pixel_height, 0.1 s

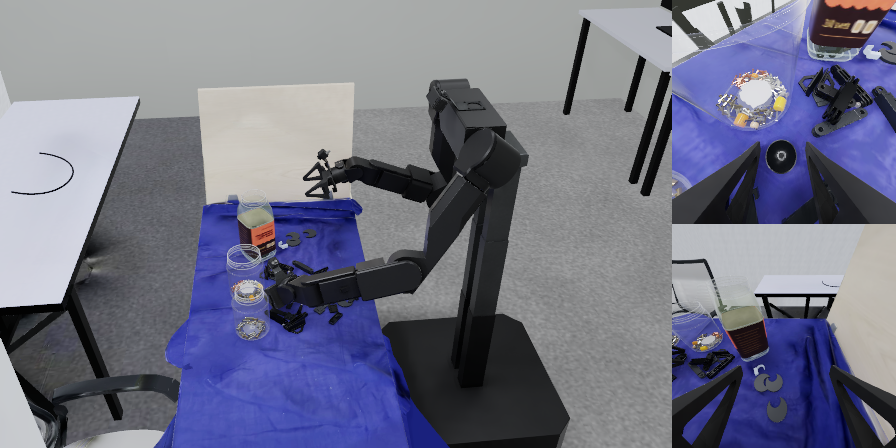R -95 1075 1797, -93 34 -11, -12 0 99, 99. L -186 1241 1438, -51 64 58, 75 -1 67, 52. Camera 1260, 0 56 83, 100 0 0

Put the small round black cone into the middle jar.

R307185187500500500499 L274296013501499500502
